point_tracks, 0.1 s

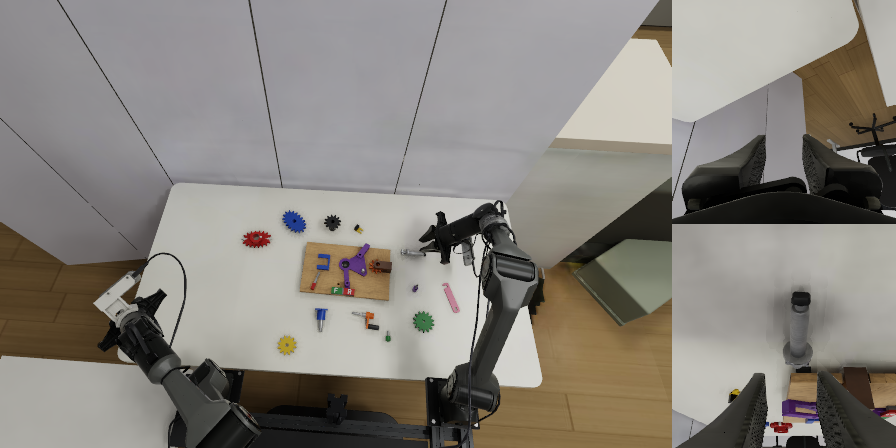R 270 64 1151, -60 36 71, -5 87 -49, 28. L -485 207 891, -54 -2 84, -64 66 -39, 32. Camera 1091, 1 -49 -87
0: (456.8, 231.4, 1.066)
1: (423.8, 238.2, 1.163)
2: (424.8, 252.2, 1.140)
10: (135.1, 324.0, 0.790)
11: (121.3, 319.9, 0.881)
12: (140.0, 303.4, 0.901)

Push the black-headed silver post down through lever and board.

0: (456.2, 232.0, 1.067)
1: (423.2, 238.7, 1.164)
2: (424.1, 252.7, 1.140)
10: (135.1, 324.0, 0.790)
11: (121.2, 319.9, 0.881)
12: (140.0, 303.4, 0.901)
